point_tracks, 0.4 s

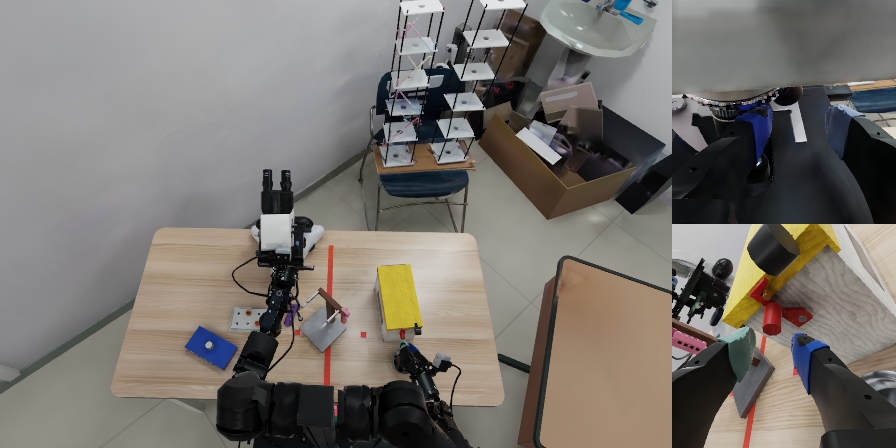R 205 352 1184, -28 -71 65, 68 33 65, 25. L -143 59 1262, 8 -80 60, 100 7 -4, 35. Camera 1325, 1 -52 -85
0: (423.5, 384.2, 1.107)
1: (401.7, 343.5, 1.170)
2: (410.5, 345.6, 1.199)
10: (284.0, 276.8, 1.190)
11: (298.9, 243.7, 1.261)
12: (281.2, 242.4, 1.263)

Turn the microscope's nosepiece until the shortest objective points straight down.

0: (423.4, 384.2, 1.106)
1: (401.6, 343.5, 1.169)
2: (410.6, 345.6, 1.200)
10: (275.0, 275.3, 1.191)
11: (288.3, 241.8, 1.263)
12: (270.4, 241.4, 1.263)
